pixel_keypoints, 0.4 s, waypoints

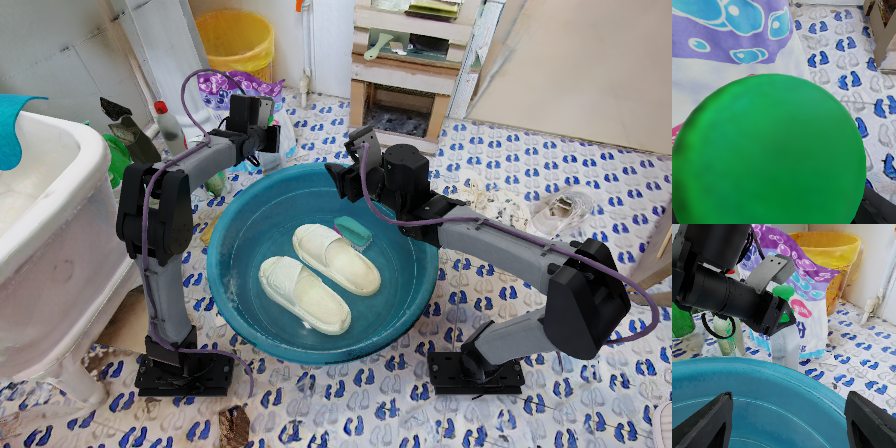R 11 -131 760, -64 -50 59, 76 -52 38, 58. L -183 -240 975, 14 -33 94, 98 16 -9, 51. Camera 855, 1 -57 -82

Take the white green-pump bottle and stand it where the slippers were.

R547442502487421495522389506 L414359469435354475428353470
